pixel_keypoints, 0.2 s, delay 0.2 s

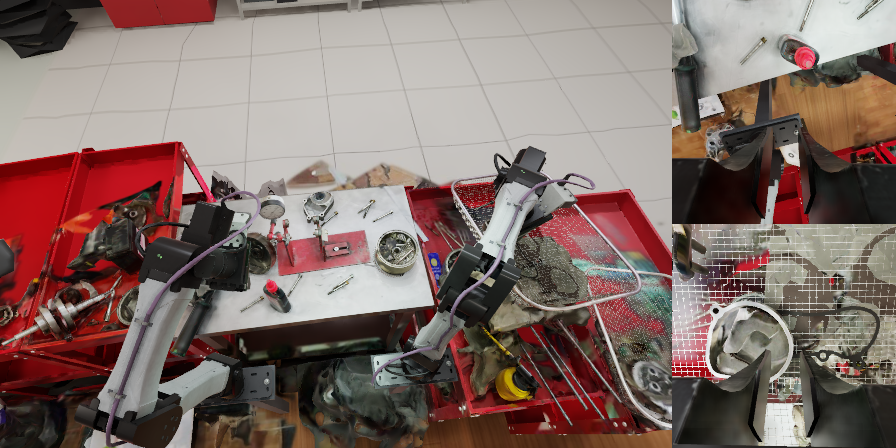R 449 25 886, 59 41 70, 19 77 -61, 26. L -205 127 765, 16 16 97, 98 7 -17, 23. Camera 974, -3 -51 -86

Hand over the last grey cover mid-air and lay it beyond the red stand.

R660491497672507494683531487 L379587500417588499396586501
